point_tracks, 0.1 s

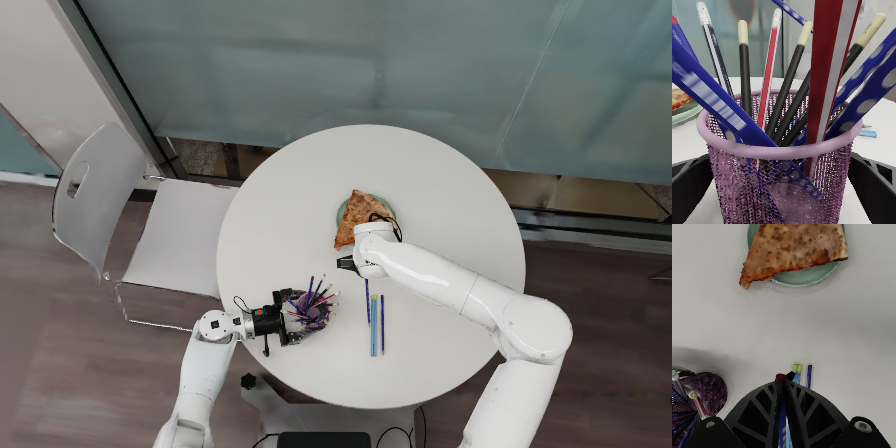R 73 103 1172, -1 22 98, 100 -6 2, 6. L -65 237 1278, 96 -14 23, 23 86 -45, 86. Camera 1296, -2 -46 -89
0: (369.8, 258.9, 1.055)
1: (360.6, 266.5, 1.172)
2: (371.1, 265.9, 1.173)
10: (267.1, 321.0, 1.251)
11: (316.0, 332.0, 1.255)
12: (307.8, 294.4, 1.302)

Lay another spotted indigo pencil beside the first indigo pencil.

0: (380.6, 274.2, 1.092)
1: (372.7, 282.3, 1.207)
2: (380.6, 282.2, 1.207)
10: (267.1, 321.0, 1.251)
11: (314.4, 324.6, 1.264)
12: (309.3, 301.4, 1.293)
